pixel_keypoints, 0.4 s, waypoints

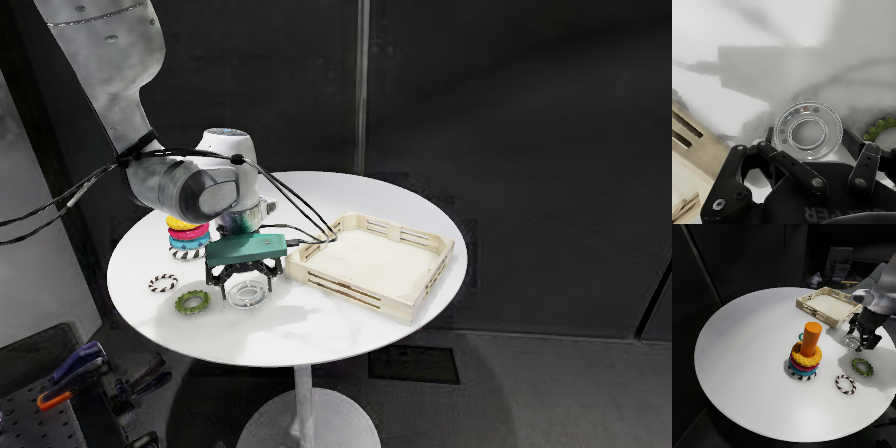R -184 147 791, -1 87 49, -96 12 -24, 88. Camera 520, 0 -88 -48

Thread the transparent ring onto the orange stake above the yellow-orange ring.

R406533498437599496388612499
